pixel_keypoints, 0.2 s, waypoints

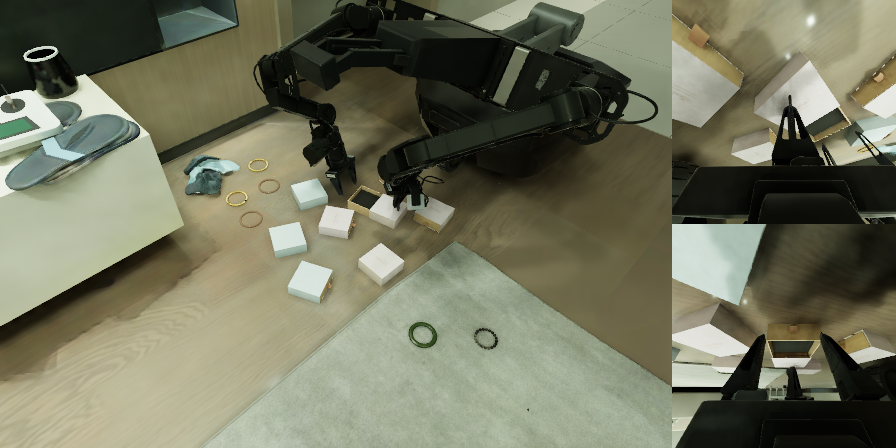R 37 -120 1348, 29 78 55, 56 -61 56, 71. L 183 -62 1291, -16 64 75, -96 7 -26, 0. Camera 948, 0 -69 -73

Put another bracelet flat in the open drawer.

R487383514486444514506419516 L571427500
